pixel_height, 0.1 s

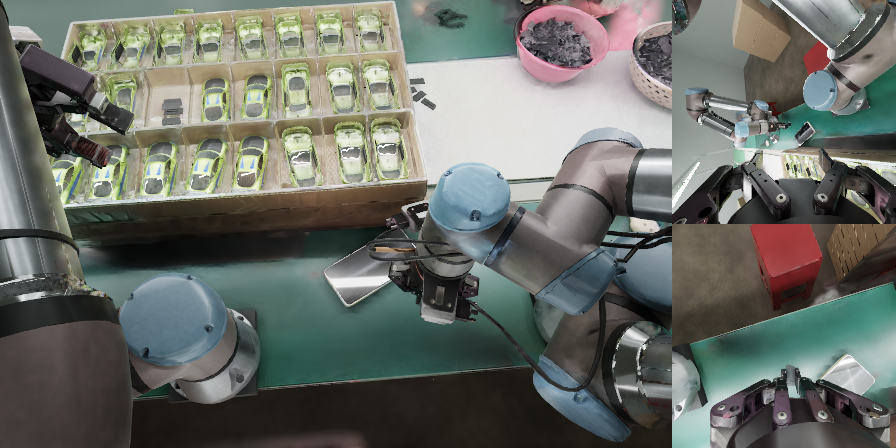R 133 729 258, 0 100 0, -98 0 22, 15. L -240 410 318, 77 62 -16, -60 79 12, 87. Camera 788, -1 88 47, 100 1 0

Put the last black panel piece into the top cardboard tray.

R424288080500498500490 L120144378500500500501
